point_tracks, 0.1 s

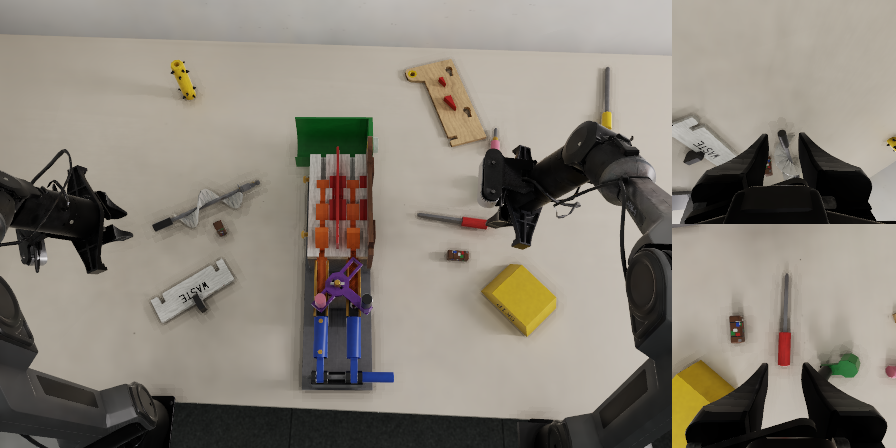R 257 -20 847, -30 32 90, 16 -91 38, 31. L -343 2 825, 31 14 94, -29 -93 23, 29. Camera 840, -1 -38 -93
0: (543.4, 182.8, 0.739)
1: (493.9, 226.3, 0.837)
2: (495.3, 197.7, 0.857)
10: (57.9, 213.1, 0.712)
11: (116.2, 211.0, 0.831)
12: (122.1, 240.1, 0.819)

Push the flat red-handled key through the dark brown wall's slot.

0: (543.3, 182.8, 0.739)
1: (493.8, 226.4, 0.837)
2: (495.2, 197.5, 0.857)
10: (61.0, 210.6, 0.714)
11: (124.1, 208.3, 0.829)
12: (133.4, 234.6, 0.815)
